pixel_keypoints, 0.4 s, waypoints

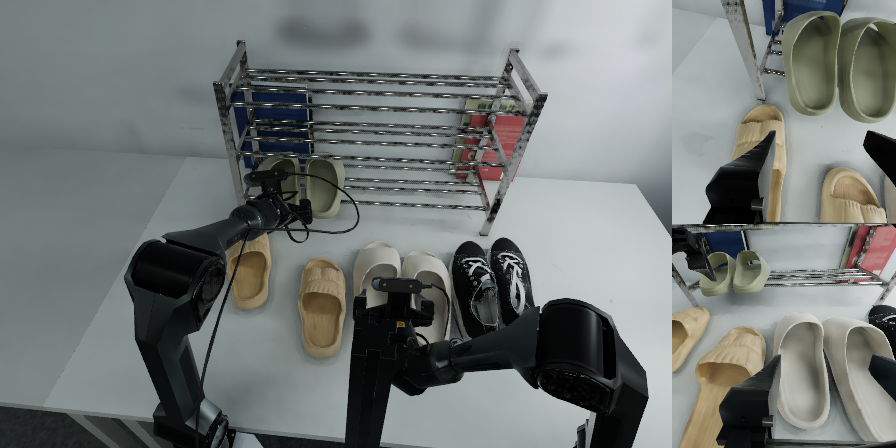R 111 146 837, 4 -34 94, 100 5 -3, 100. L -131 -18 944, -7 3 100, 99 -12 7, 100. Camera 806, 0 -70 -72

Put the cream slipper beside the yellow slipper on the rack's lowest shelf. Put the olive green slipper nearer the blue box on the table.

R543659507514604509573612503 L446477519472476518421485514
